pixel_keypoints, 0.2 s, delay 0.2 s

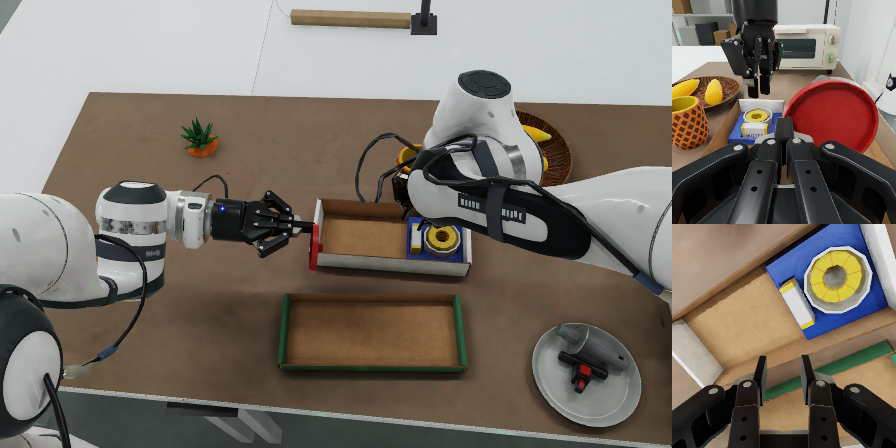R 147 -9 941, -15 50 85, 80 57 -20, 32. L -50 6 887, 99 10 9, -4 86 -52, 3. Camera 949, -6 -52 -85

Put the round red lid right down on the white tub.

R605427468563474461586487478 L431480537493476495494463492
